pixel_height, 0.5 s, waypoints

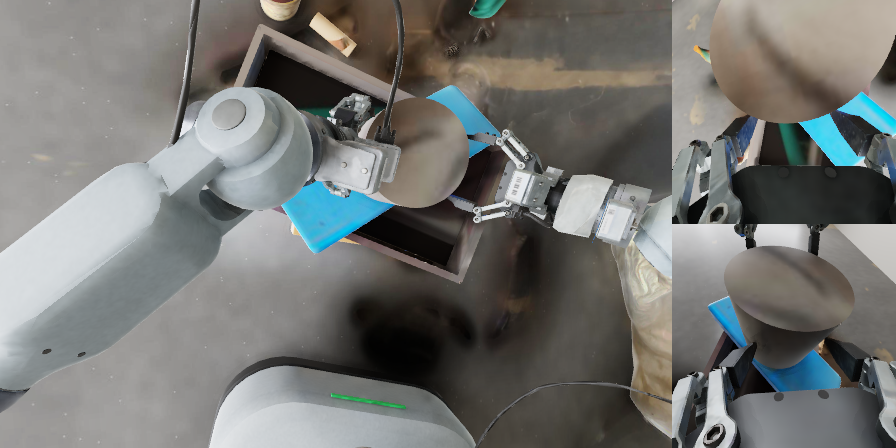R 267 600 54, -69 64 32, 19 -26 95, 87. L 137 603 79, 51 85 13, -18 25 -95, 86. Camera 1029, 15 99 -5, 99 -15 0

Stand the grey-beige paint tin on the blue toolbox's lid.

R443167418501499502498 L372151415500503497497
